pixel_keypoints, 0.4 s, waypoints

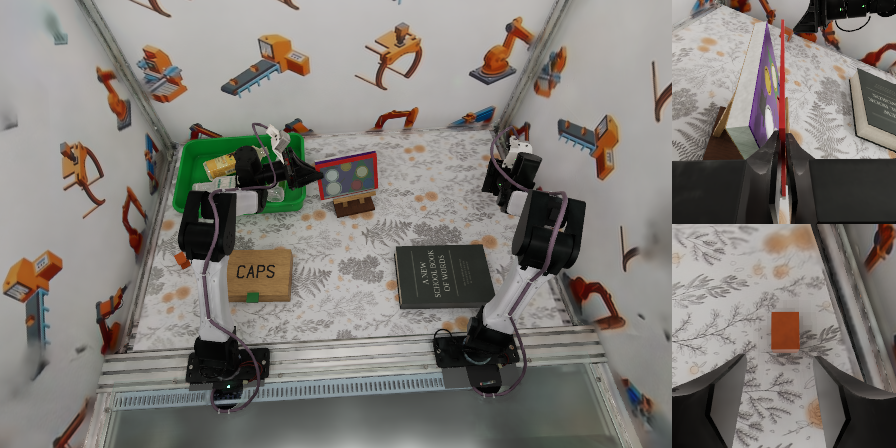R 487 -130 1109, 17 -47 87, 98 14 -12, 54. L -49 -142 1026, 97 -25 6, 20 60 -77, 4. Camera 950, -2 -52 -85

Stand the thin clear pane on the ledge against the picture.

R669460500649434500671438500 L441440501483429496481419507
